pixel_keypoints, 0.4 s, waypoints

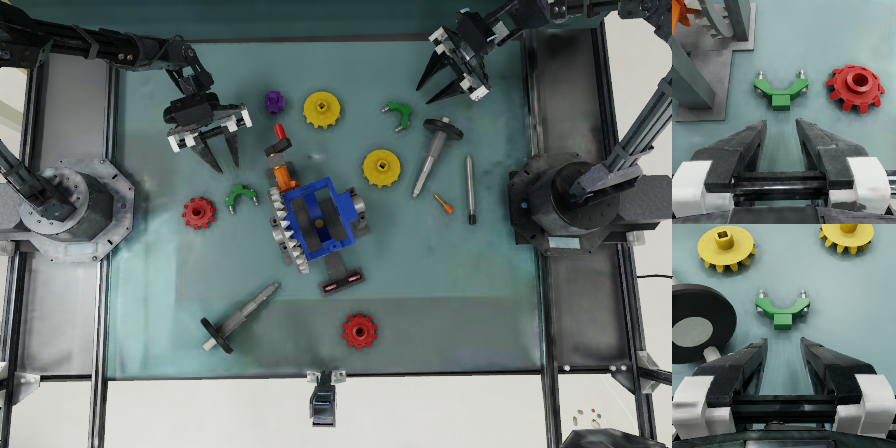R 187 -271 816, -70 52 49, -54 -83 12, 32. L -213 -115 787, 29 84 46, -93 36 -7, 27. Camera 797, 2 -16 -99

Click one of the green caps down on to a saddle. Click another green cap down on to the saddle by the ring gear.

R641242502596320502584292501 L366324500380419499406406500
